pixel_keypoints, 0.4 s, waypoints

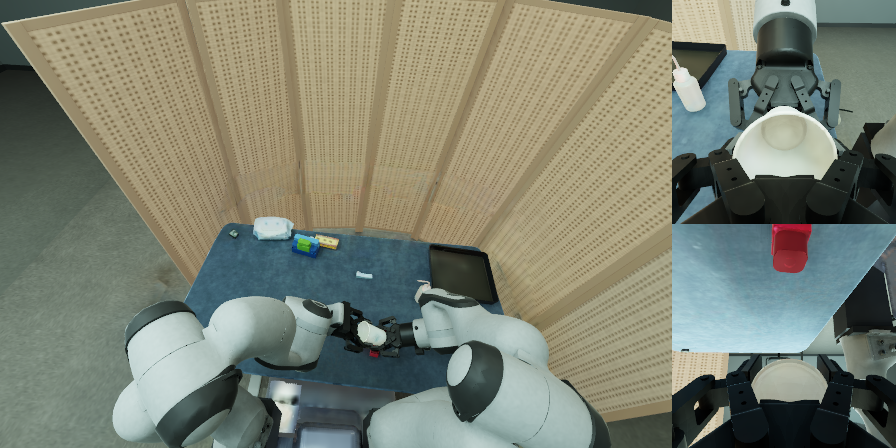R 132 409 983, -88 27 38, -5 75 -66, 51. L 113 378 951, 84 39 37, -5 74 -67, 65. Camera 1148, 3 -66 -75

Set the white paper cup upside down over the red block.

R570665500536654504537688497 L503650500533687493532642506
